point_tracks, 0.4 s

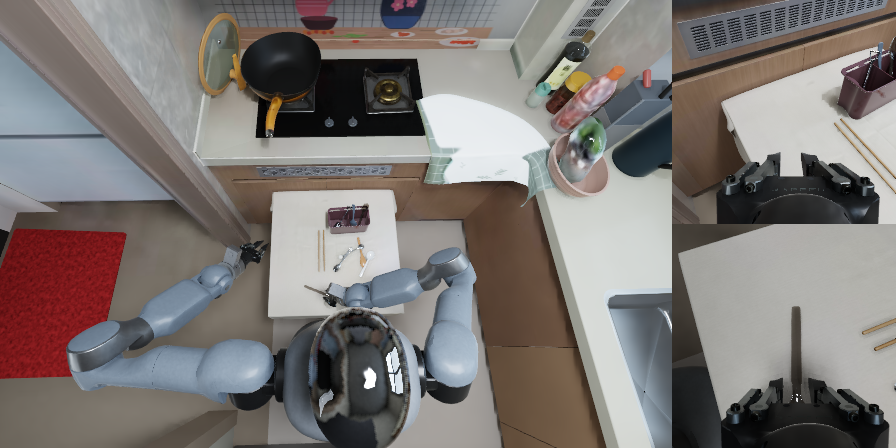R -48 313 1377, -43 16 89, 36 -87 33, 27. L -288 78 1251, 33 -34 88, 88 44 -16, 23. Camera 1416, 1 -35 -94
0: (336.9, 295.6, 1.270)
1: (323.2, 299.5, 1.369)
2: (327.1, 289.4, 1.384)
10: (247.4, 256.2, 1.145)
11: (269.2, 245.8, 1.248)
12: (260.2, 241.0, 1.254)

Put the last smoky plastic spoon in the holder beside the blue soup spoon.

0: (337.1, 295.3, 1.274)
1: (323.4, 299.2, 1.373)
2: (327.4, 289.0, 1.389)
10: (247.4, 256.2, 1.145)
11: (269.2, 245.9, 1.248)
12: (260.1, 241.0, 1.255)
